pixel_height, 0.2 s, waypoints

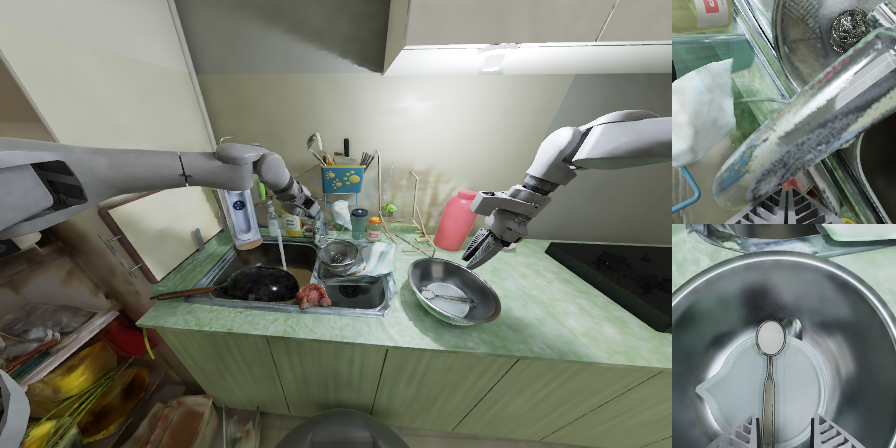R 407 378 441, -25 97 7, 24 0 97, 29. L -97 341 667, 22 74 64, -57 63 -53, 0. Base. Camera 554, 0 49 87, 100 0 0

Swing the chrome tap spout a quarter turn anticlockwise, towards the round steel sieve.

R470261176500500500501 L314216212500499501500 B500500500
